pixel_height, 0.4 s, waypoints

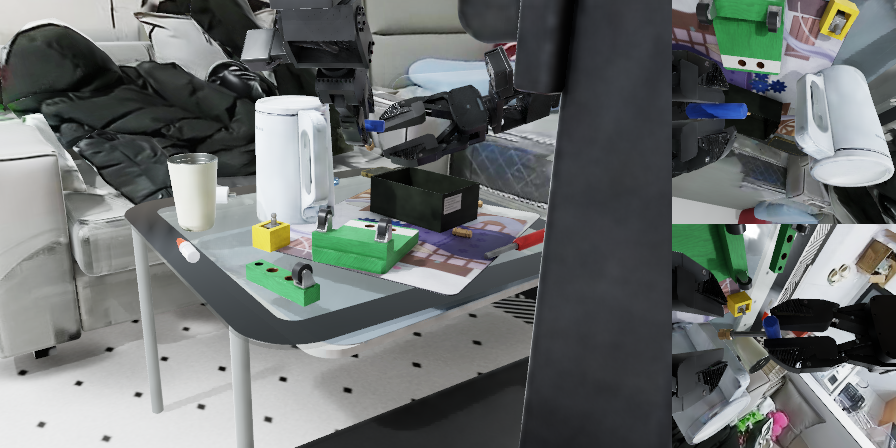R 82 209 1009, -96 28 -4, -23 -69 69, 37. L 42 175 963, 24 65 73, 18 -76 62, 17. Camera 387, 0 33 94, 100 0 0

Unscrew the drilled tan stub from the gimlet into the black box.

R372145170500498501501 L363124212500500500483
